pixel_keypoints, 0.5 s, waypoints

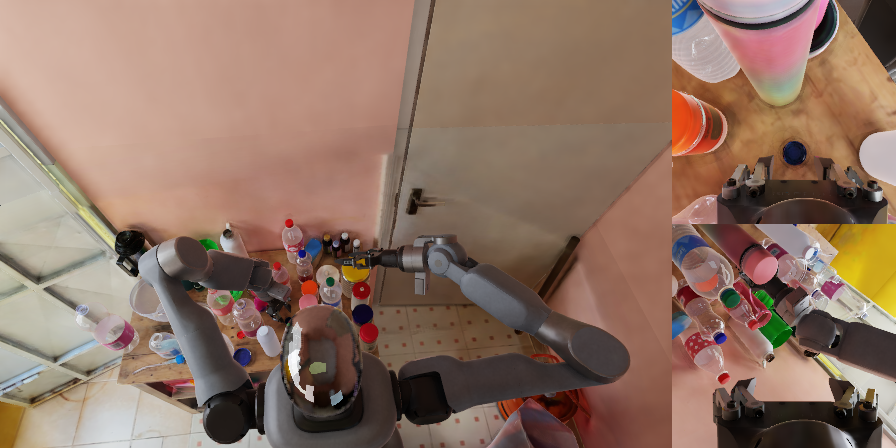R 22 97 1111, -86 4 51, -50 14 -85, 79. L -181 336 1420, 21 61 76, -44 75 -48, 44. Camera 1407, -2 -56 -83

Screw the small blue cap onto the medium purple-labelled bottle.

R546551500517545503498557497 L442622518447657515458630518
